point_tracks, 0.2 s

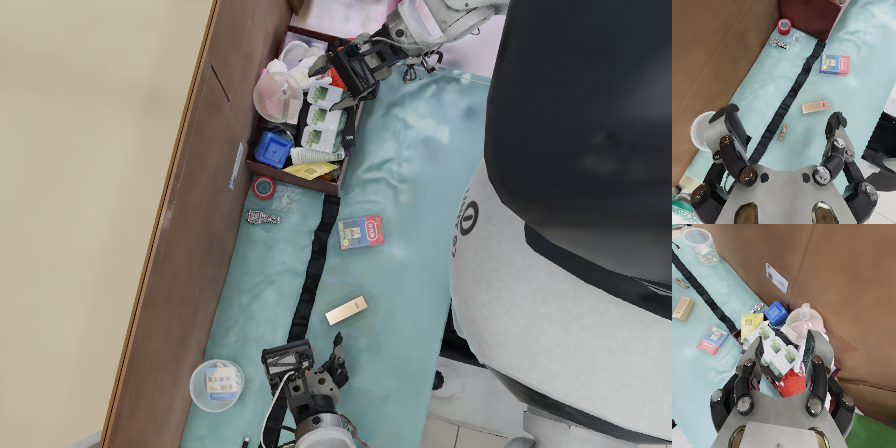R -20 -214 951, -78 45 43, -53 -84 -9, 57. L -54 199 957, -21 -62 75, 96 -27 5, 107. Camera 1148, 0 -16 -99
0: (384.1, 48.8, 0.900)
1: (336.1, 112.2, 0.955)
2: (310.7, 71.2, 0.948)
10: (316.5, 410.1, 0.867)
11: (339.9, 335.5, 0.960)
12: (264.9, 357.6, 0.954)

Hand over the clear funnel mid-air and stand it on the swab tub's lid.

0: (386.7, 41.5, 0.906)
1: (336.0, 102.6, 0.959)
2: (312.2, 61.9, 0.950)
10: (316.5, 410.0, 0.867)
11: (340.4, 335.3, 0.960)
12: (264.6, 357.6, 0.954)
